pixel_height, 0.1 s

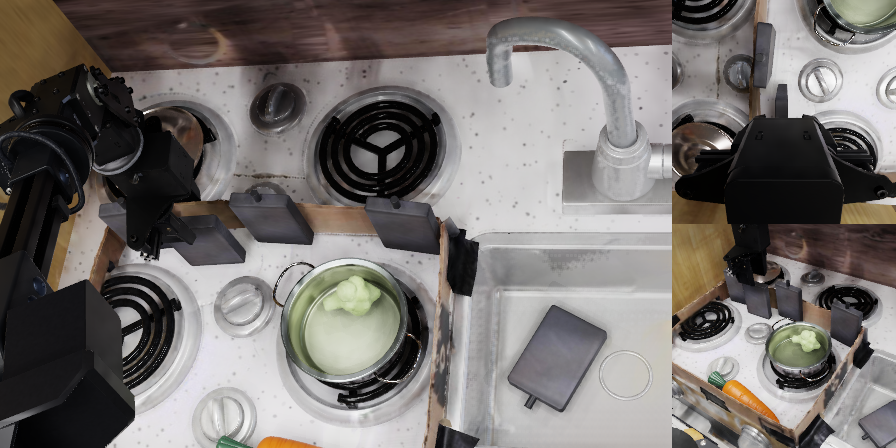R -290 610 335, 0 100 1, -5 1 -100, 28. Camera 705, -23 87 44, 97 26 0

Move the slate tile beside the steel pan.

R172211095500500500499
